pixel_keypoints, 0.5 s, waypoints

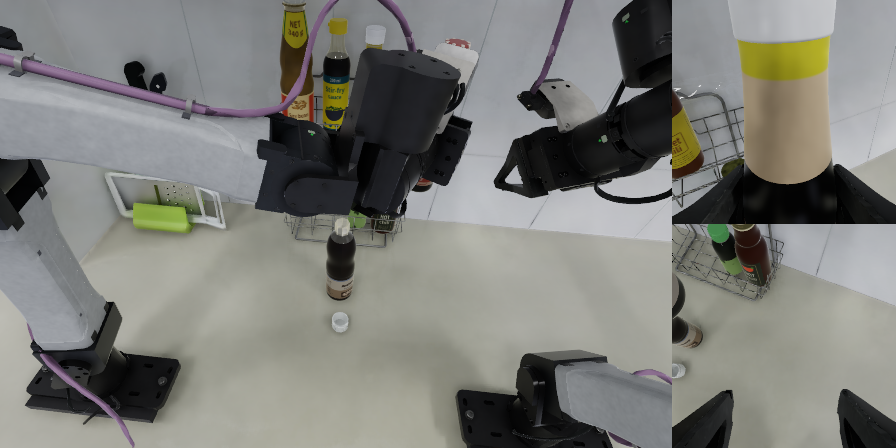R 242 -60 429, -21 17 96, 95 -17 24, 54. L 126 -131 422, 49 -51 71, 86 42 -30, 43. Camera 548, 4 -72 -69

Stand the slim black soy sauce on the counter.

R744375577644436569696471524 L564558769620510698594490694
